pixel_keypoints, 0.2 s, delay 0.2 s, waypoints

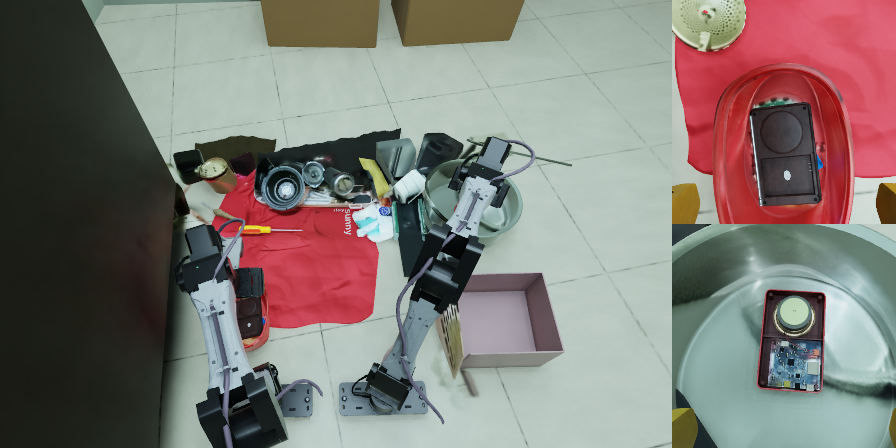R 376 -96 1047, 30 -2 95, 88 39 -27, 81. L -227 138 897, -1 21 98, 100 -7 3, 77. Camera 997, -2 -54 -84

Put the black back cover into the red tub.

done
